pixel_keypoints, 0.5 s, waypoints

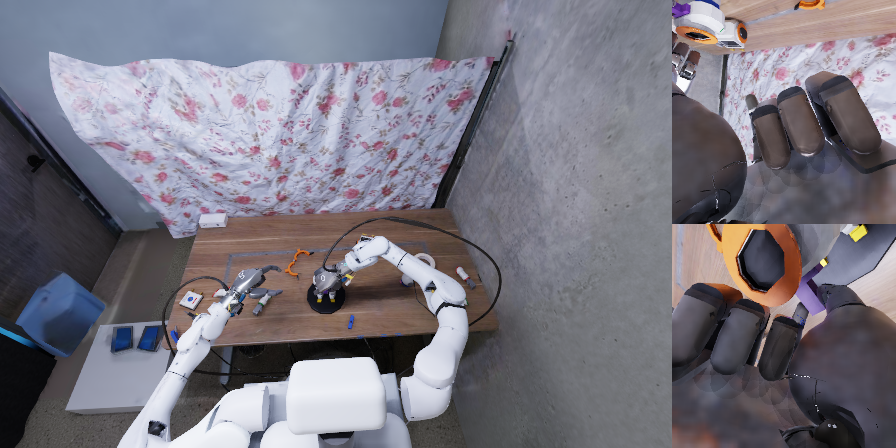R -44 284 1243, -4 45 89, 100 1 4, 14, tips -42 -143 233, -42 -169 237, -20 -140 138, -1 -142 133, 16 -149 128. L -226 225 1132, 60 30 74, -16 -86 48, 71, tips -95 123 213, -96 209 218, -43 152 124, -25 150 119, -8 162 111. Camera 1284, 1 -65 -76

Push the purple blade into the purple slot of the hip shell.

R490588500485599500496599500t498503501i500500500 L417579499441568502443606497t500500500i500499500m500500500
